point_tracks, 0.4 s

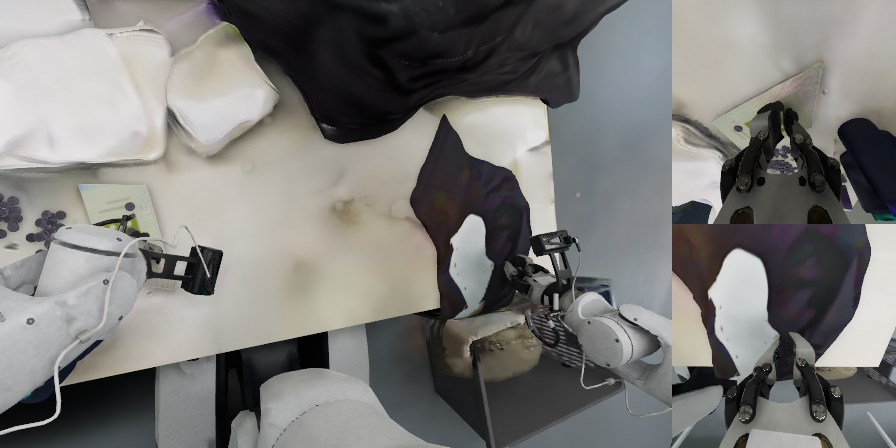R 372 89 831, -35 -39 86, 94 -14 32, 7. L -312 57 622, -26 0 97, -22 97 -6, 1. Camera 717, 33 1 -94
0: (555.9, 296.0, 0.728)
1: (504.3, 266.6, 0.827)
2: (514.5, 264.4, 0.835)
10: (120.5, 267.4, 0.506)
11: (139.8, 265.7, 0.621)
12: (143.1, 253.1, 0.622)

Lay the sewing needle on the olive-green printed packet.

0: (556.0, 296.0, 0.728)
1: (504.6, 266.5, 0.827)
2: (514.3, 264.4, 0.835)
10: (116.1, 269.0, 0.507)
11: (135.9, 271.3, 0.623)
12: (141.4, 251.1, 0.625)
